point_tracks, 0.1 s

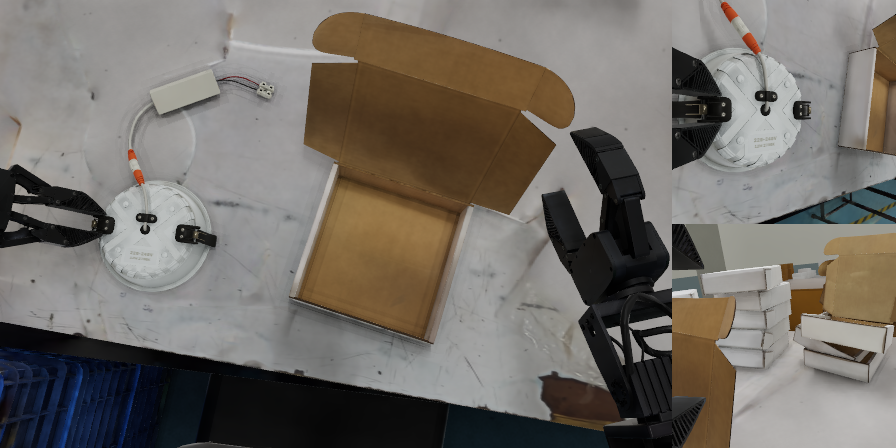R 234 -75 670, -22 -83 51, 1 52 86, 103. L -333 -1 878, 71 20 68, -11 98 -17, 24. Camera 921, 0 -18 -98
0: (611.0, 250.8, 0.610)
1: (579.0, 112.9, 0.618)
2: (544.9, 185.8, 0.723)
10: (-1.9, 204.2, 0.797)
11: (88.8, 239.3, 0.875)
12: (94.5, 207.5, 0.882)

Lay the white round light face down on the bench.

0: (610.9, 250.9, 0.610)
1: (578.8, 113.0, 0.618)
2: (544.8, 185.9, 0.723)
10: (-2.3, 204.5, 0.798)
11: (86.7, 248.0, 0.874)
12: (95.3, 200.3, 0.886)
